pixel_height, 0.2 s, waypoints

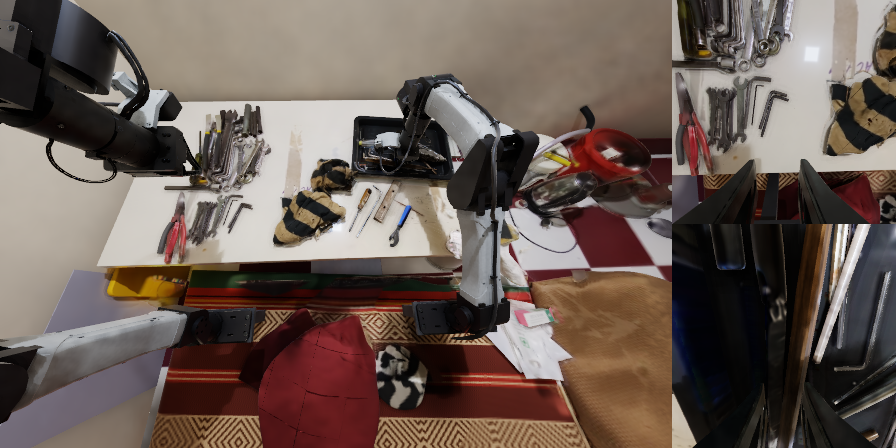R 225 523 441, 1 100 1, 8 -1 100, 25. L -282 298 232, -1 94 33, 100 0 3, 30. Camera 562, 1 93 37, 100 -1 0

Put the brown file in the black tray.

R402154073508506502501 L186169264500500500501
